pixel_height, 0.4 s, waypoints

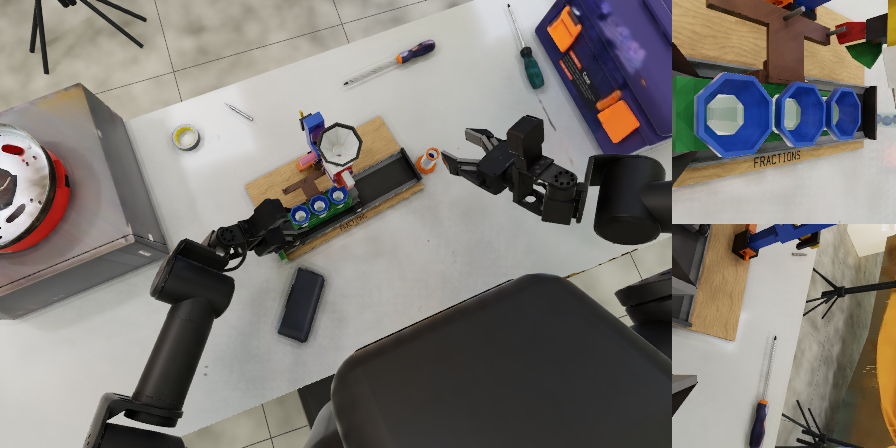R 236 701 288, -57 53 62, 74 0 68, 59. L -88 853 165, 63 70 34, 48 -1 -88, 38. Camera 893, 0 98 19, 100 0 0

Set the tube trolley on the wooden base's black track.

R458146191500500500501 L298223036500500500462
